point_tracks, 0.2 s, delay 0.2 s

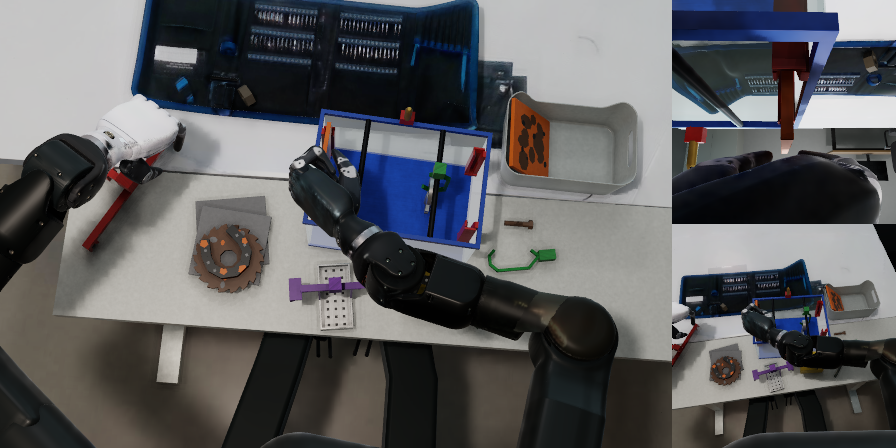R -15 -101 1154, 12 -66 74, -99 -13 4, 20, tips -33 89 167, -36 134 178, -33 94 115, -52 95 112, -70 99 108. L -238 -90 1183, 14 35 93, 56 -80 21, 33, tips 3 89 164, 5 144 178, 14 99 111, 32 102 111, 50 107 111. Camera 1279, 0 -25 -97
0: (312.7, 206.8, 1.065)
1: (339.3, 152.6, 1.153)
2: (310.6, 148.8, 1.155)
3: (-0.033, 0.089, 0.167)
4: (-0.036, 0.134, 0.178)
5: (-0.033, 0.094, 0.115)
6: (-0.052, 0.095, 0.112)
7: (-0.070, 0.099, 0.108)
10: (135.9, 120.7, 1.072)
11: (178.1, 145.4, 1.189)
12: (155.4, 174.6, 1.178)
13: (0.003, 0.089, 0.164)
14: (0.005, 0.144, 0.178)
15: (0.014, 0.099, 0.111)
16: (0.032, 0.102, 0.111)
17: (0.050, 0.107, 0.111)

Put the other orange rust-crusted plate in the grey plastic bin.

0: (313.1, 209.6, 1.078)
1: (340.1, 156.0, 1.167)
2: (309.9, 152.1, 1.169)
3: (-0.033, 0.090, 0.167)
10: (135.9, 120.6, 1.072)
11: (179.5, 143.4, 1.190)
12: (153.9, 176.5, 1.177)
